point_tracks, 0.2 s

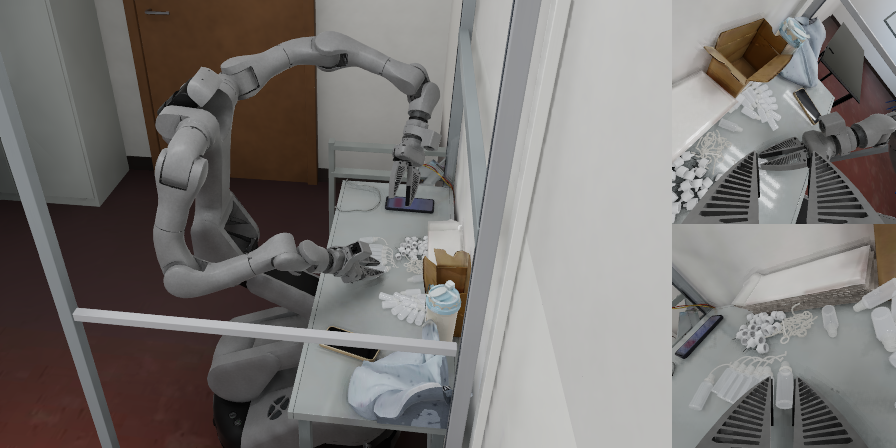R 125 134 1939, 63 14 76, 32 85 -42, 23. L 190 -78 1889, -24 95 -21, -74 -32 -59, 60. Camera 1231, 0 -83 -56
0: (352.9, 264.7, 1.848)
1: (374.8, 262.1, 1.948)
2: (379.7, 274.7, 1.930)
10: (409.4, 160.0, 1.915)
11: (391.3, 193.0, 1.866)
12: (409.7, 202.3, 1.913)

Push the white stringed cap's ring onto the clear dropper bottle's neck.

0: (352.0, 264.1, 1.844)
1: (373.9, 261.6, 1.944)
2: (378.8, 274.1, 1.926)
10: (409.4, 160.0, 1.915)
11: (391.3, 192.9, 1.865)
12: (409.8, 202.3, 1.913)
